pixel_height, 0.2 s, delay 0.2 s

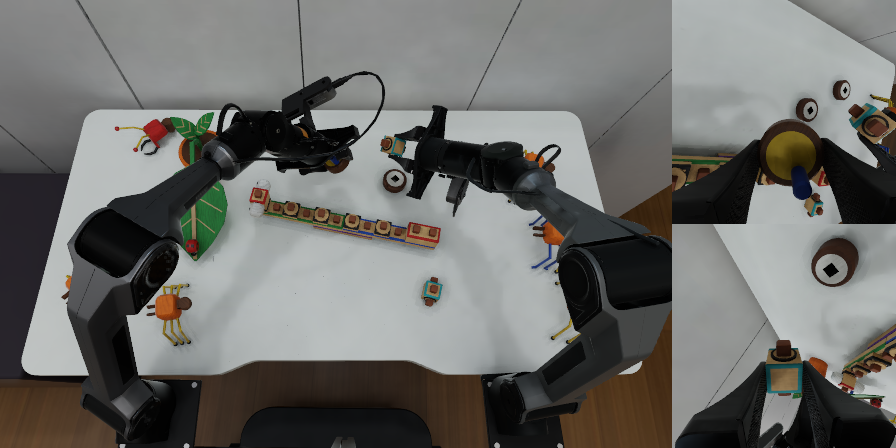R 128 698 443, -57 61 54, -26 49 -83, 31. L 4 711 425, 48 85 23, 85 -52 13, 52. Camera 854, 1 93 38, 100 -1 0

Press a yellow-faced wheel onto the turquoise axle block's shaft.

R401146159502499500469 L352142182490468472459
